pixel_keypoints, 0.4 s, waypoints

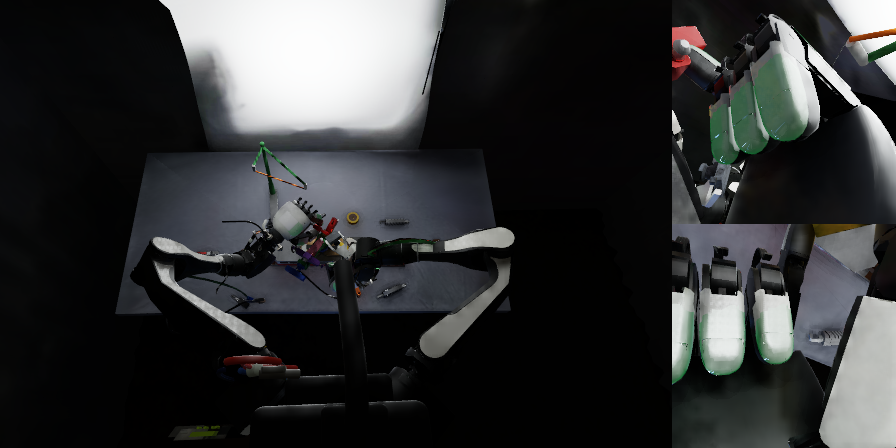R 32 77 1194, 29 -47 83, 31 -78 -55, 42, tips 29 100 70, 34 35 78, 15 70 -3, 30 67 -19, 44 66 -31. L -52 13 1201, 65 11 75, 45 -85 -26, 11, tips 9 -92 84, 7 -54 86, 16 -80 19, 36 -79 13, 54 -79 7. Camera 1203, 2 -46 -89

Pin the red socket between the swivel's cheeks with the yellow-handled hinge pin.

R497581511510542491511536509t500500500i500500500 L455495499485502502482510499t500500500i500500500
